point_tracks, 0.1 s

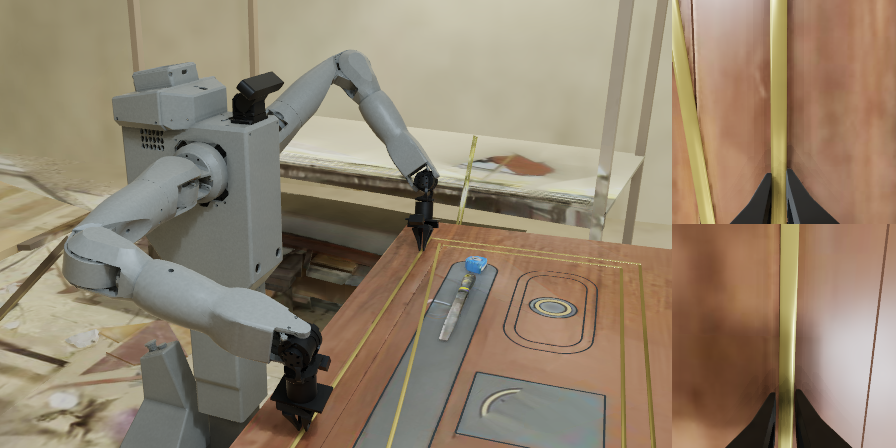R -63 391 1414, 1 83 55, 94 18 -29, 12. L 270 73 2284, -6 100 4, -94 -7 33, 9. Base. Camera 869, 0 -94 -34
0: (301.5, 380.9, 1.347)
1: (296.0, 422.7, 1.418)
2: (311.1, 426.9, 1.409)
10: (424.1, 209.3, 2.279)
11: (417.4, 247.0, 2.289)
12: (426.4, 247.7, 2.279)
base: (0.000, 0.000, 0.000)

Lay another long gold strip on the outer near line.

0: (301.5, 380.8, 1.348)
1: (296.1, 422.7, 1.418)
2: (311.1, 426.9, 1.409)
10: (424.3, 209.3, 2.279)
11: (418.5, 247.0, 2.288)
12: (425.7, 247.6, 2.280)
